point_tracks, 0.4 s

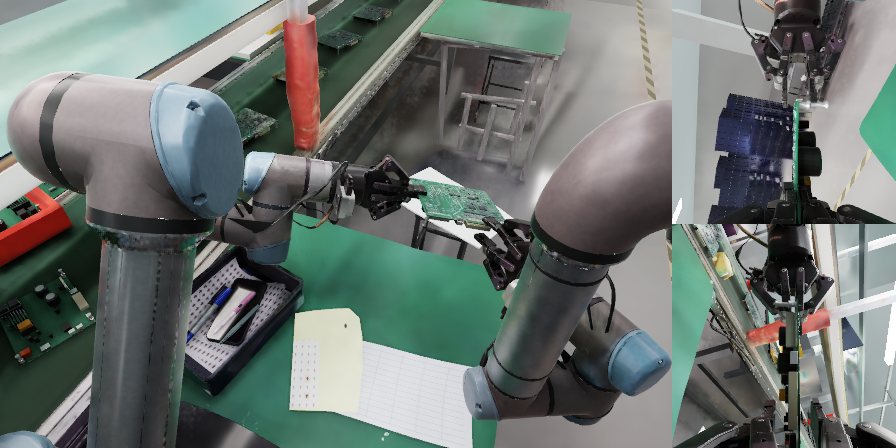R 268 11 789, -40 -57 72, 23 -82 -53, 32. L 156 -59 837, 97 9 20, -19 82 54, 4. Camera 756, 0 -72 -70
0: (536.0, 274.5, 0.703)
1: (481.3, 241.8, 0.803)
2: (493.2, 218.2, 0.775)
10: (357.1, 185.7, 0.812)
11: (416.9, 198.3, 0.843)
12: (420.6, 187.2, 0.830)

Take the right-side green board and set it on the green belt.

0: (529.3, 268.7, 0.714)
1: (479.7, 229.9, 0.805)
2: (484.2, 220.8, 0.794)
10: (357.1, 185.6, 0.812)
11: (417.2, 197.3, 0.842)
12: (420.3, 188.1, 0.831)
